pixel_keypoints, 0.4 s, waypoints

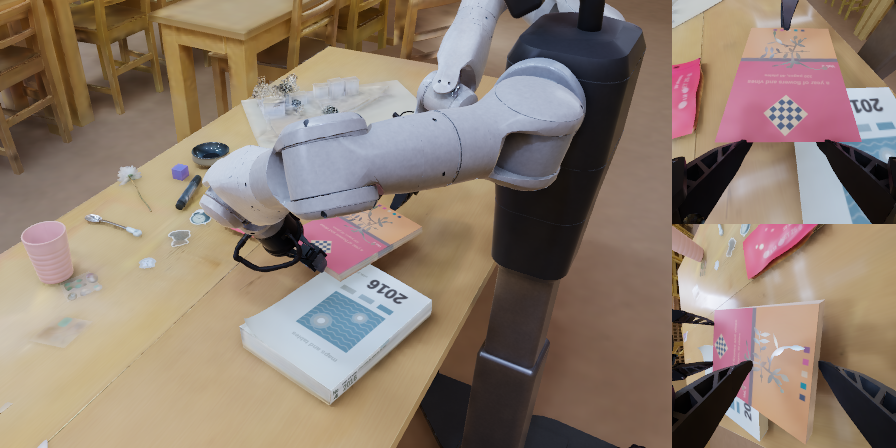R 95 -33 1335, -50 82 27, 57 8 82, 82. L -58 64 1234, 41 45 79, 69 40 -60, 82. Camera 829, 0 -82 -57

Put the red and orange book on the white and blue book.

R572420460527495456550502457 L433537455486596459447559460
